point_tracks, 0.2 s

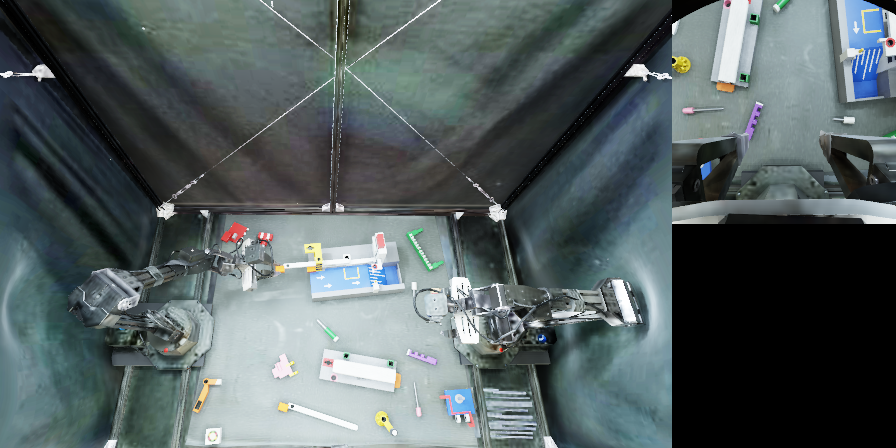R 270 239 966, -32 40 86, -1 -91 42, 62. L -183 139 1174, 80 18 57, -11 -89 43, 19. Camera 1219, 3 -43 -90
0: (472.0, 308.3, 0.863)
1: (444.3, 334.6, 0.949)
2: (440.4, 302.1, 0.983)
10: (239.8, 264.6, 1.105)
11: (276.4, 263.1, 1.182)
12: (276.9, 275.2, 1.165)

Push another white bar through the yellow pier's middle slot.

0: (472.1, 308.3, 0.863)
1: (444.4, 334.6, 0.949)
2: (440.4, 302.0, 0.983)
10: (242.7, 264.5, 1.107)
11: (279.0, 266.2, 1.180)
12: (279.3, 272.3, 1.172)
